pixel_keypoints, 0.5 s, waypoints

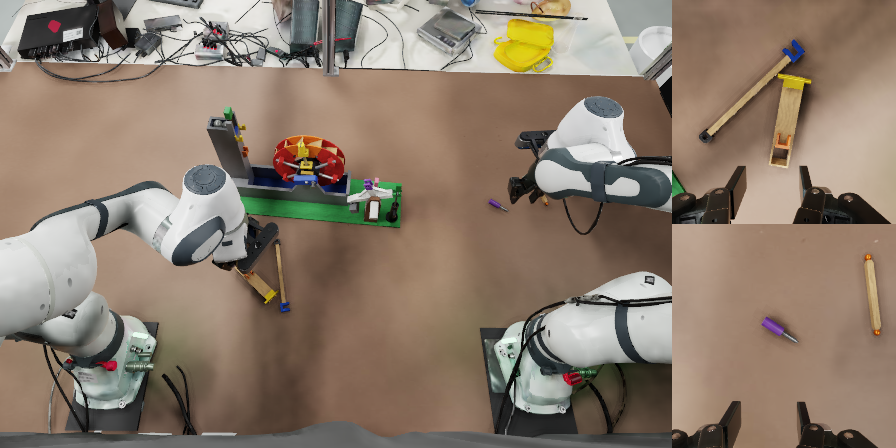R 500 -68 1088, -2 45 89, 100 -5 5, 47. L -230 79 1006, -2 45 89, -54 75 -39, 48. Camera 1092, 2 -44 -90

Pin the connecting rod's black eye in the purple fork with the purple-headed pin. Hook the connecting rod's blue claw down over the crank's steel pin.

R703422510671457513694463505 L403518508408564507417532507
